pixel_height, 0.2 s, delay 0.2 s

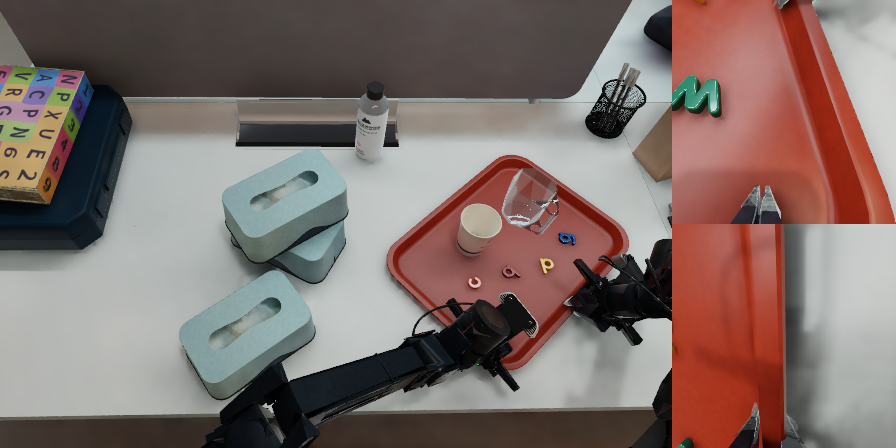R 437 835 368, -31 89 33, 59 45 -67, 10. L 298 836 308, 68 63 38, 49 0 -87, 0. Camera 851, 2 84 54, 100 -2 0

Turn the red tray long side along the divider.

R563311013496530499490 L476327000498493504500
